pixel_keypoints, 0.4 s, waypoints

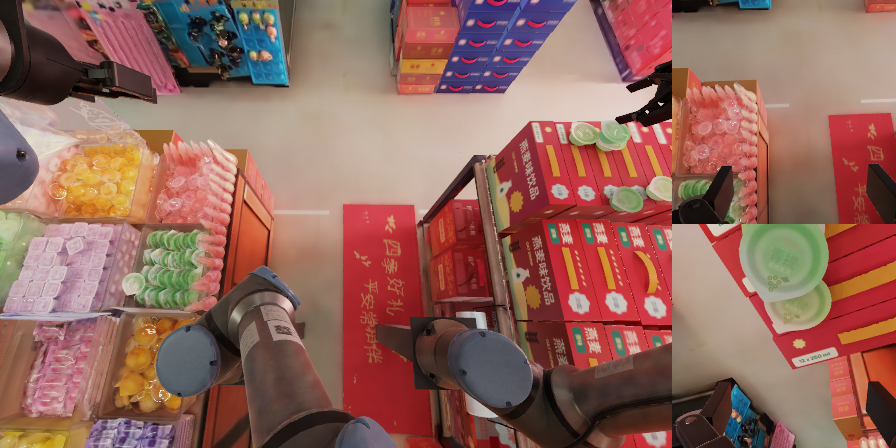R 672 -278 662, -32 2 95, -46 87 -18, 88. L -312 -189 417, 3 -19 98, 100 3 -3, 88. Camera 1017, -2 -32 -95

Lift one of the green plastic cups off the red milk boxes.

R863324573801330562785371554
